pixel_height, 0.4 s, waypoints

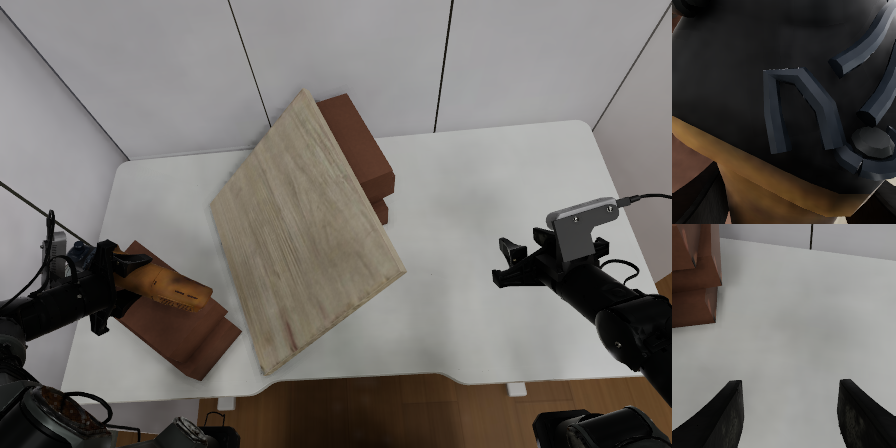R 227 620 289, -23 60 76, 96 2 28, 50. L -405 654 271, 36 71 61, 34 -71 62, 55. Camera 859, -9 88 47, 99 10 0

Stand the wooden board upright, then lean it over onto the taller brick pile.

R522241239500500500501 L148281181499501501460
